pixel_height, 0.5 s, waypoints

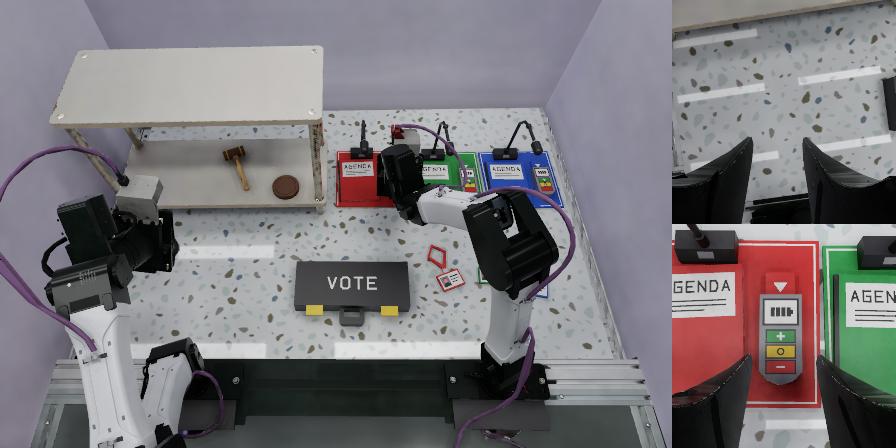R 128 908 639, 1 56 83, 100 0 -1, 51. L -326 720 369, 9 67 74, 99 0 -13, 43. Camera 964, -2 87 50, 100 2 0

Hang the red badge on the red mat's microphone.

R415209063465488488512 L164246244500500500501
